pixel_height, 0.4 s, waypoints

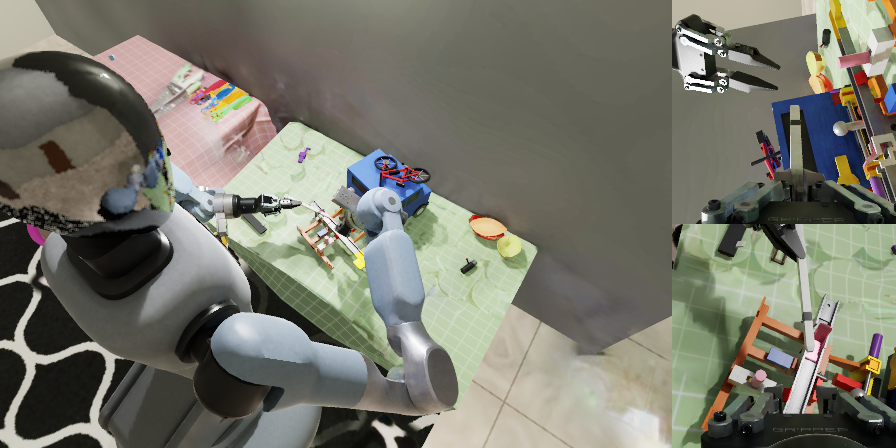R 10 954 621, -28 86 43, 51 -25 82, 27. L -110 962 698, 100 4 8, -5 98 20, 10. Camera 1122, 0 84 55, 100 0 0

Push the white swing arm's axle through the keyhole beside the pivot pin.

R339224168500500500501 L302207157508504503490
